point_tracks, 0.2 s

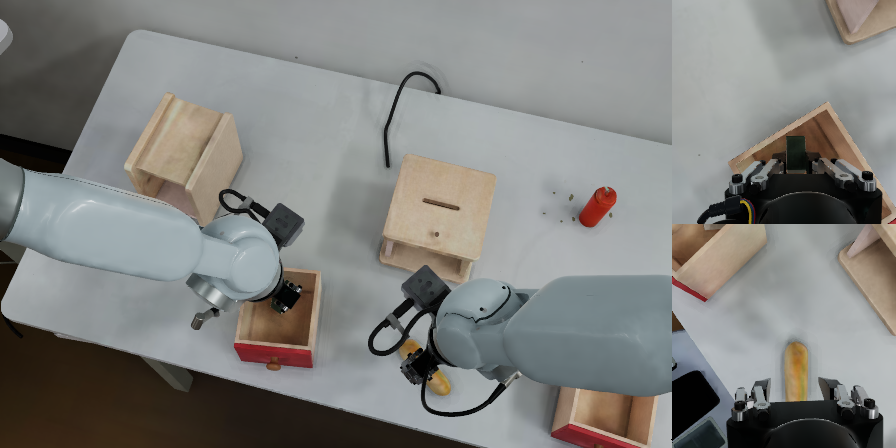R 129 195 1039, -9 31 95, 76 -59 27, 57. L -80 109 1093, 12 26 96, 81 53 -24, 22. Camera 1094, 0 -41 -91
0: (444.2, 346.0, 0.925)
1: (405.4, 375.6, 1.029)
2: (444.1, 341.6, 1.049)
10: (266.9, 281.2, 0.977)
11: (294.3, 303.1, 1.087)
12: (272.4, 287.8, 1.098)

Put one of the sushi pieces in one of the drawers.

0: (445.0, 345.4, 0.925)
1: (406.1, 375.1, 1.028)
2: (445.0, 340.9, 1.049)
10: (267.4, 284.8, 0.990)
11: (288.3, 302.3, 1.103)
12: (278.1, 295.0, 1.108)
